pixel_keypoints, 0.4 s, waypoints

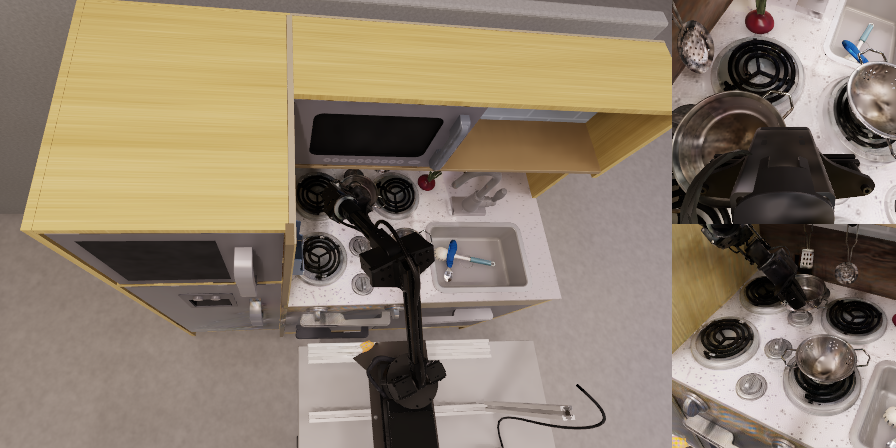R 71 -38 971, 49 16 85, 40 83 -39, 8. Camera 1005, 13 -37 -92

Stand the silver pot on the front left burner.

R510538447525521458532530465
